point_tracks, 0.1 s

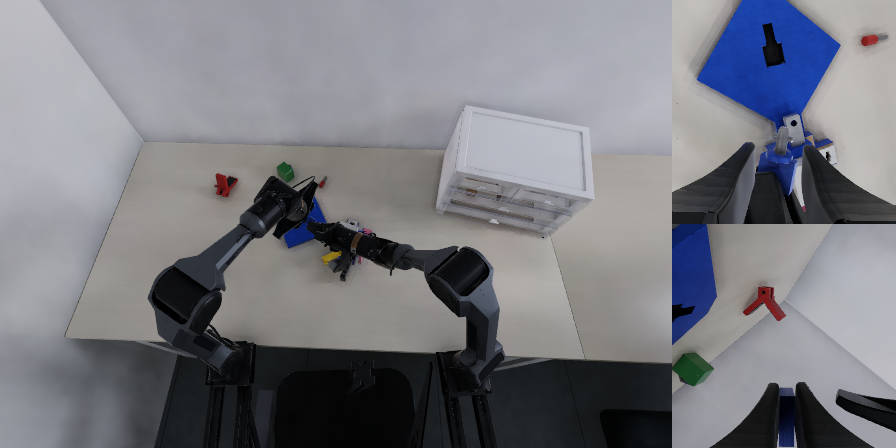R -63 8 945, -84 -30 45, -47 1 -88, 7. L -93 -26 914, 6 12 99, 58 -81 6, 25. Camera 992, -1 -46 -89
0: (350.7, 241.0, 0.891)
1: (315.4, 226.9, 0.957)
2: (310.1, 227.0, 0.933)
10: (292.3, 206.4, 0.795)
11: (305.9, 207.3, 0.915)
12: (295.9, 221.2, 0.913)

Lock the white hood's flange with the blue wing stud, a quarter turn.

0: (350.7, 241.0, 0.890)
1: (314.7, 226.9, 0.953)
2: (310.8, 227.0, 0.936)
10: (292.4, 205.8, 0.789)
11: (306.3, 206.8, 0.909)
12: (296.2, 220.6, 0.907)
